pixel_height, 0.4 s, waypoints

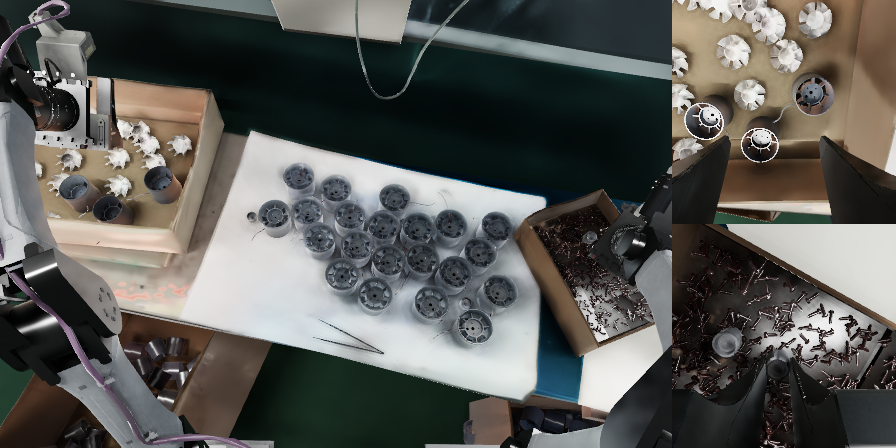R 451 748 277, 37 82 44, 77 -1 -64, 16. L -372 623 425, 7 83 56, 99 0 -11, 66. Camera 814, 0 91 41, 100 0 0

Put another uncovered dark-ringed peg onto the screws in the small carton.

R608254068501500500511 L096137191500500500501
